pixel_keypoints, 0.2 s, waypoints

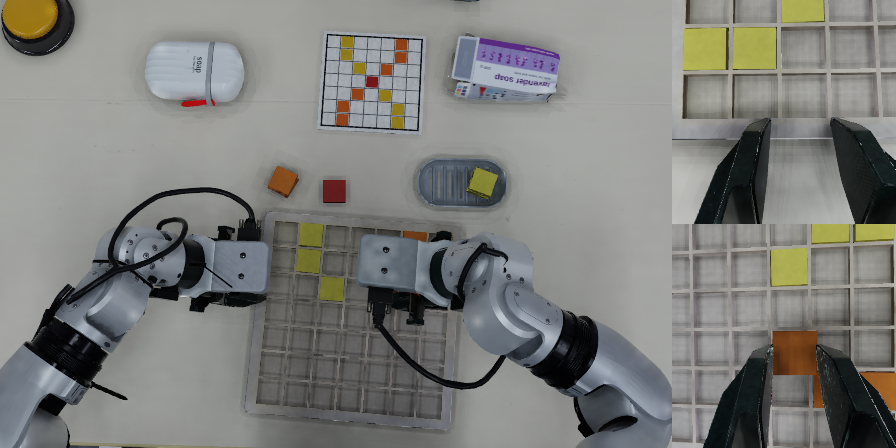R 57 66 823, -50 18 85, 9 -96 26, 25. L -84 61 851, 61 20 77, -9 98 -18, 34. Camera 864, -2 -18 -98

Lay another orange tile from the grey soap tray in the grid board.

R619583511548628511551582507 L341559504420622504426550505
